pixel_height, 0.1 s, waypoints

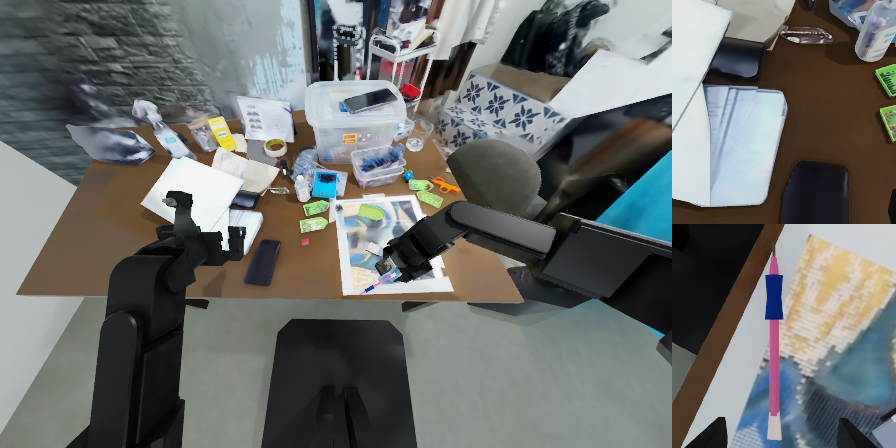R 151 522 158, -29 95 -15, -46 0 89, 48. L -254 388 206, 1 64 77, 100 1 -1, 99. Base. Camera 591, 0 87 50, 100 0 0

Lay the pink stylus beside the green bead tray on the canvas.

R391272070500500500499 L220231202499500499500 B500500500
